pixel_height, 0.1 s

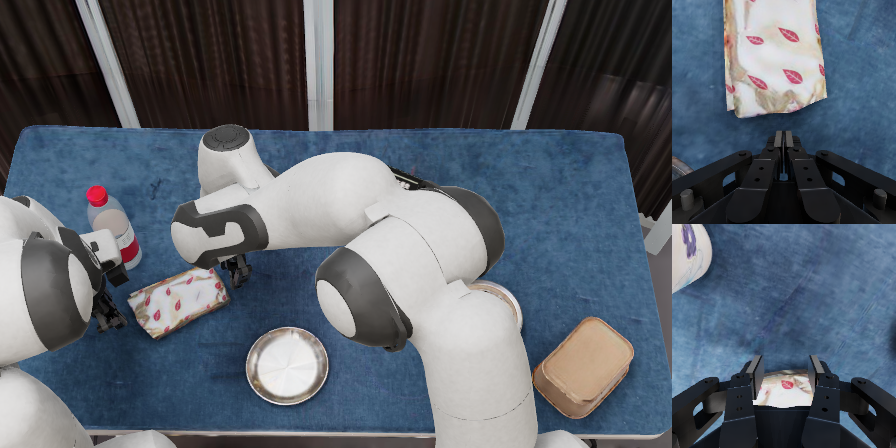R -183 1316 656, -7 98 -18, 44 -13 -89, 40. L -374 1319 566, 25 97 -7, 40 -17 -90, 1. Camera 1359, 0 87 50, 100 0 0

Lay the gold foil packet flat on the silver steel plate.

R228274024502500501499 L123317026501501497499
